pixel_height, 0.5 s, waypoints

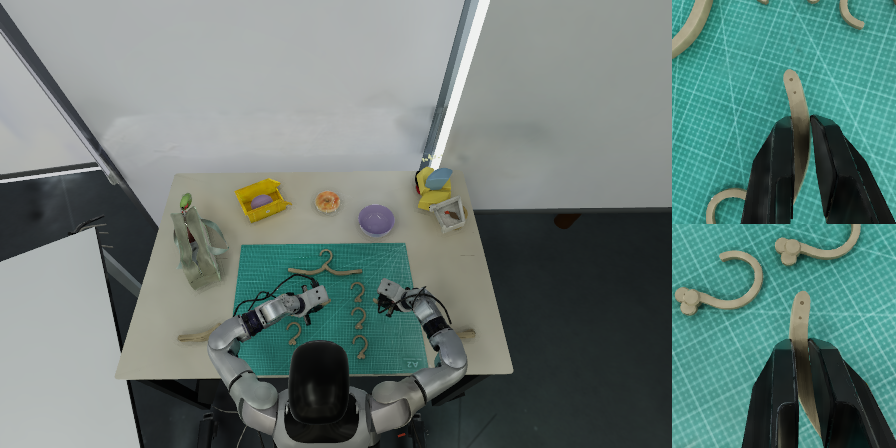R 150 1122 436, -53 81 24, 45 3 89, 9. L -50 1120 431, 56 77 31, 34 13 -93, 10. Camera 1179, 0 84 55, 100 0 0

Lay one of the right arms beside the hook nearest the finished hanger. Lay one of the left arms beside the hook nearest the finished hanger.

R376302040501498498491 L338302042503503501490
